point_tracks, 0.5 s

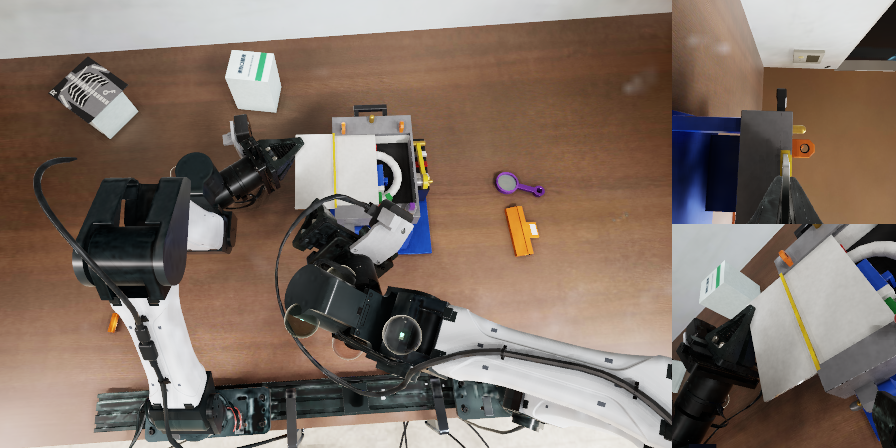R 6 -5 621, -15 -68 72, 74 41 54, 93. L -68 -142 758, 82 -54 18, -1 -32 -95, 3. Camera 791, -1 -31 -95
0: (355.7, 284.8, 0.534)
1: (310.5, 203.7, 0.590)
2: (367.6, 235.8, 0.651)
10: (239.3, 179.4, 0.737)
11: (296.9, 140.7, 0.747)
12: (298.1, 147.2, 0.769)

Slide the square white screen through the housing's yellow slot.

0: (355.6, 284.8, 0.534)
1: (310.6, 203.7, 0.590)
2: (367.6, 235.7, 0.651)
10: (256.2, 181.0, 0.737)
11: (313.2, 142.2, 0.748)
12: (313.9, 147.7, 0.767)
